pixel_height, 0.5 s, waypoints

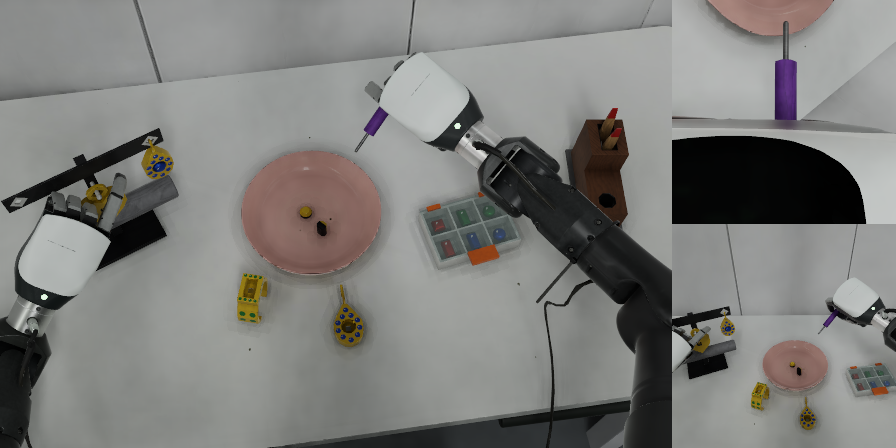R 75 934 667, -34 85 41, -82 -47 31, 15, tips -57 136 171, -53 173 165, -41 122 106, -58 127 97, -85 124 93. L -310 972 525, 1 46 89, 60 -71 36, 85, tips -4 99 189, -5 206 180, 5 124 115, 23 129 113, 45 130 116. Camera 1093, 0 89 46, 100 0 0

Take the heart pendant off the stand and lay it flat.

R391101158500500500485t500500500i500499500 L102204121500500500485t500505500i500493501
